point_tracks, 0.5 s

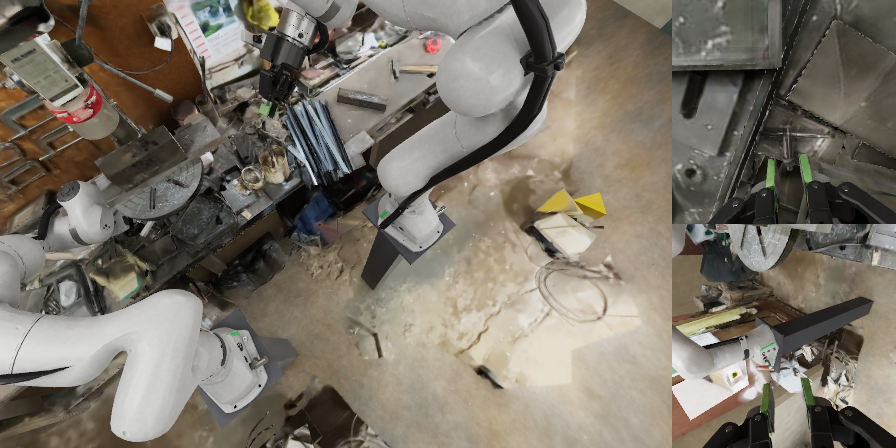R -170 -282 793, -42 84 34, 33 -21 92, 30. L -702 2 1201, 10 27 96, -33 92 -22, 23. Camera 1179, 0 -35 -94
0: (285.8, 62.6, 0.752)
1: (262.8, 110.0, 0.770)
2: (273.2, 112.4, 0.816)
10: (127.4, 215.2, 1.086)
11: (147.8, 229.9, 1.196)
12: (153.2, 219.4, 1.206)

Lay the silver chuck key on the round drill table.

0: (285.8, 62.6, 0.752)
1: (262.7, 110.0, 0.770)
2: (273.2, 112.4, 0.816)
10: (133.9, 215.5, 1.110)
11: (150.9, 231.0, 1.217)
12: (157.1, 221.2, 1.229)
